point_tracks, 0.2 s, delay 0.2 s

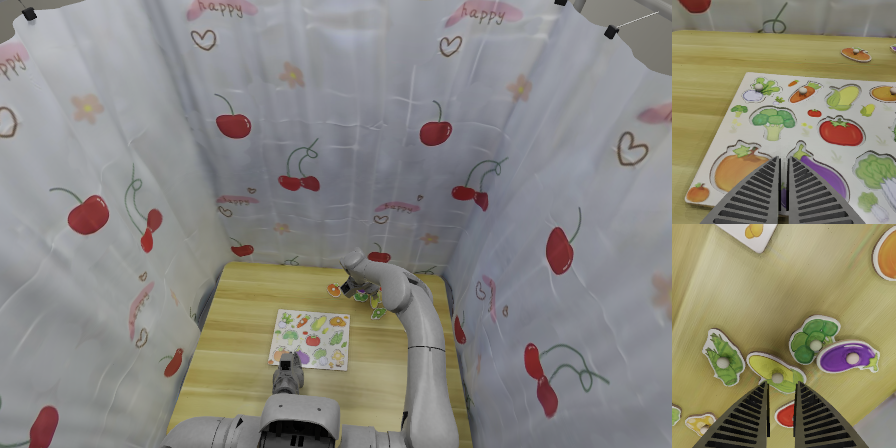R 157 295 1390, 30 50 81, -47 -66 58, 26. L -162 493 1240, -3 -13 99, 100 -2 2, 7. Camera 1277, 0 -67 -74
0: (367.2, 284.2, 1.292)
1: (376.5, 298.6, 1.376)
2: (370.6, 290.0, 1.403)
10: (289.1, 374.2, 1.121)
11: (296.3, 355.5, 1.241)
12: (289.2, 355.7, 1.240)

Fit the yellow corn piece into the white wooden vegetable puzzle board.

0: (367.8, 285.4, 1.303)
1: (377.9, 299.4, 1.386)
2: (371.8, 290.4, 1.414)
10: (289.1, 374.2, 1.121)
11: (295.5, 355.7, 1.241)
12: (290.1, 355.8, 1.240)
